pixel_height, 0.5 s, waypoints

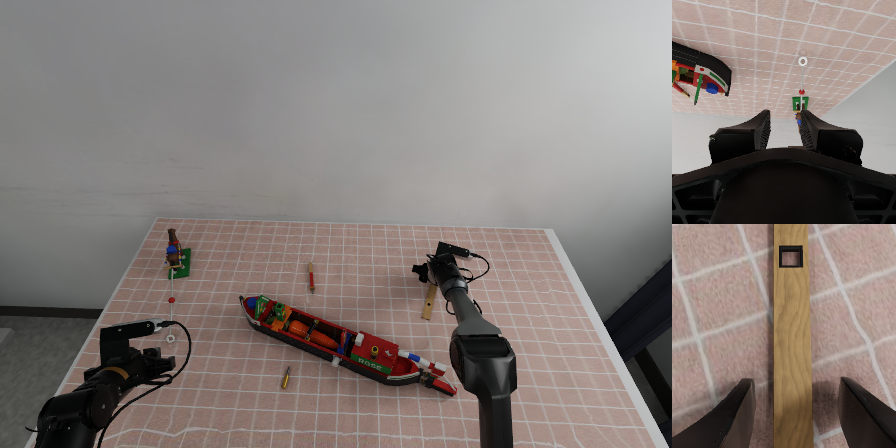R 298 873 635, 19 86 47, 93 -1 -37, 45. L -370 673 308, -10 73 68, -99 0 -15, 29. Camera 890, 0 71 70, 100 0 0

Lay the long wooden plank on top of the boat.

R436279013500500501455 L147355217500499500501
